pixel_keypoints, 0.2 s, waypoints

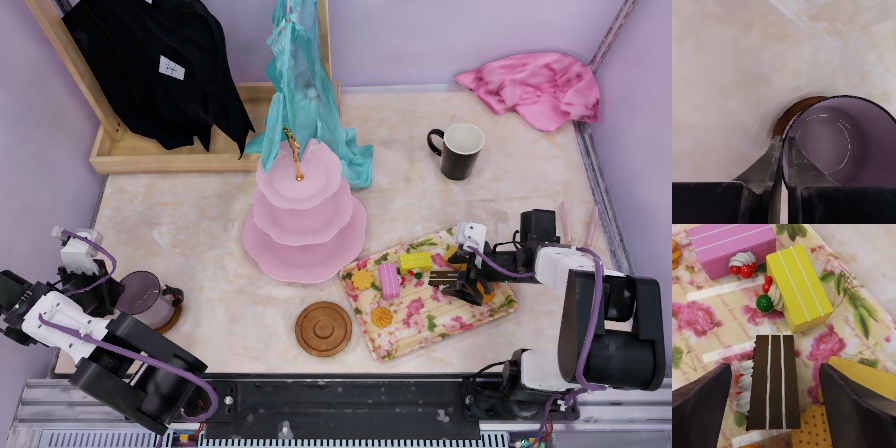R 224 100 990, -82 3 57, 28 -84 46, 66. L -413 118 945, 16 -37 92, 99 5 -15, 4. Camera 954, -5 -50 -86

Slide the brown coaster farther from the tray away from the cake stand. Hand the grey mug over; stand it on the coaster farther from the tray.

R672585506608610507615556505 L246647506289595505281594504
